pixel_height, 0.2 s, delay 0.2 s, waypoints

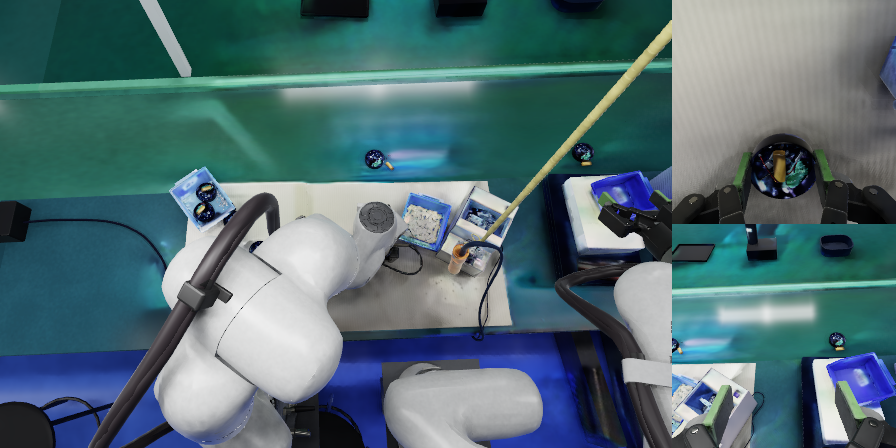R 527 734 306, -4 56 83, 100 1 4, 91. L 68 1102 276, 1 100 0, 100 -1 -6, 56. Camera 1114, -2 95 33, 100 2 0

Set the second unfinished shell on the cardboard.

R627195380500500500501 L368261012499500501516
